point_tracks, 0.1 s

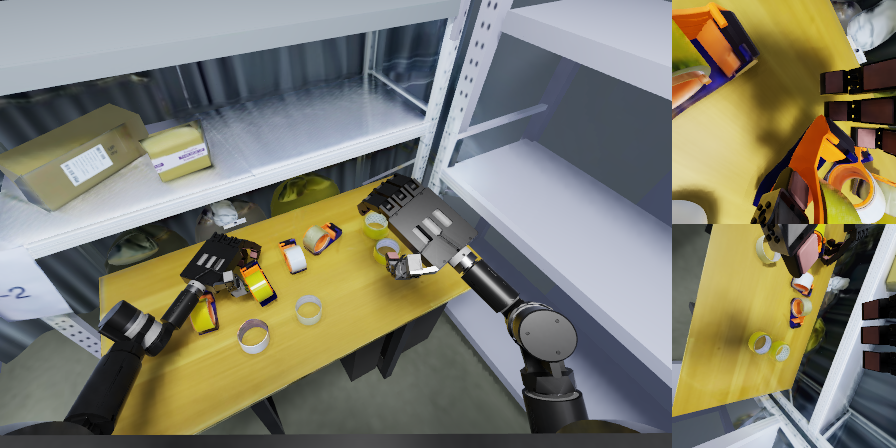R 122 40 730, -90 21 39, 10 -76 64, 95, tips -32 88 163, 16 189 211, 12 214 186, 12 233 155. L -279 159 992, 91 7 42, 34 45 -82, 55, tips -35 -93 159, 4 -178 184, -30 -181 147, -34 -184 109. Base. Camera 932, 1 -67 -75
0: (443.3, 231.1, 0.683)
1: (389.4, 262.8, 0.693)
2: (389.2, 222.5, 0.767)
3: (-0.032, 0.088, 0.163)
4: (0.016, 0.189, 0.211)
5: (0.012, 0.214, 0.186)
6: (0.012, 0.233, 0.155)
10: (204.2, 275.0, 0.941)
11: (247.3, 282.5, 0.961)
12: (244.7, 268.5, 1.022)
13: (-0.035, -0.093, 0.159)
14: (0.004, -0.178, 0.184)
15: (-0.030, -0.181, 0.147)
16: (-0.034, -0.184, 0.109)
base: (0.000, 0.000, 0.000)

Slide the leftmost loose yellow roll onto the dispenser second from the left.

0: (443.4, 231.1, 0.683)
1: (389.4, 262.8, 0.693)
2: (389.3, 222.5, 0.767)
4: (0.016, 0.189, 0.210)
6: (0.012, 0.232, 0.155)
10: (205.4, 276.8, 0.949)
11: (248.0, 284.5, 0.970)
12: (245.3, 270.8, 1.030)
13: (-0.036, -0.093, 0.158)
14: (0.005, -0.178, 0.184)
